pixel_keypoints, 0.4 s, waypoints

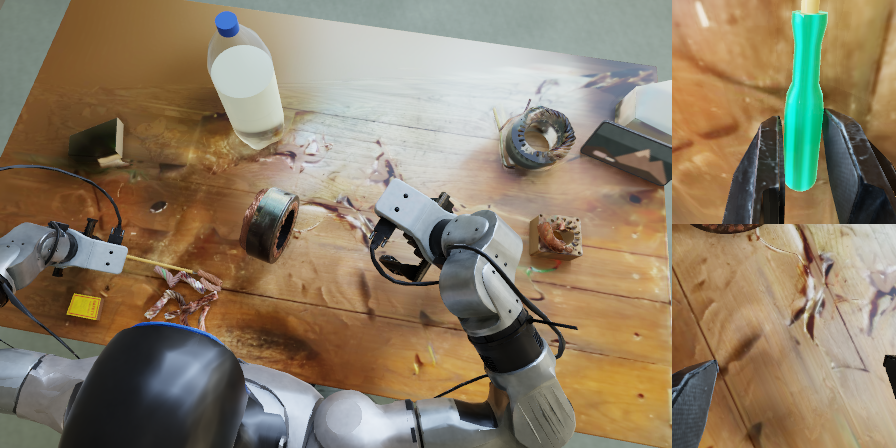R 89 14 605, -38 -4 92, 56 -80 20, 81. L -441 47 801, -2 10 99, -25 96 -10, 16. Camera 797, 0 -30 -95

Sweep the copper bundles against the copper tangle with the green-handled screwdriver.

R617525500543561499583471500 L212515486251533488254517487
